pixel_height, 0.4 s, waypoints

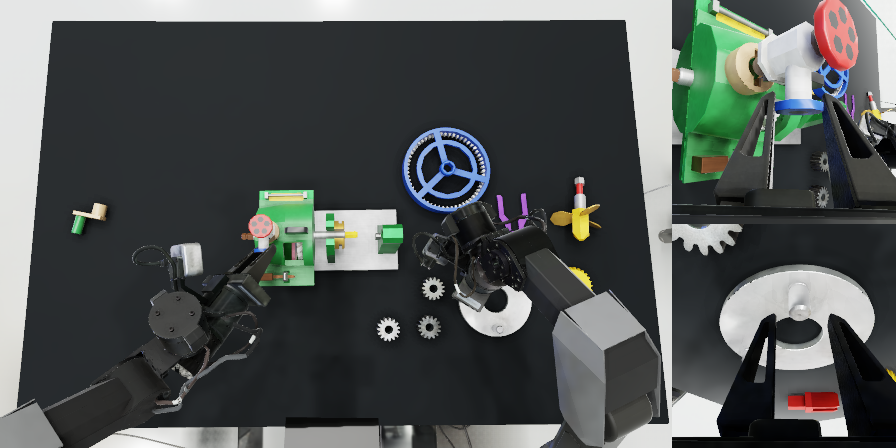R 248 802 6, 15 98 -10, 55 0 84, 30. L -109 658 47, 46 46 76, 70 -71 0, 26. Camera 853, 0 99 14, 100 0 0

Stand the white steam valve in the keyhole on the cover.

R475281051500500500500 L263251200502500499474
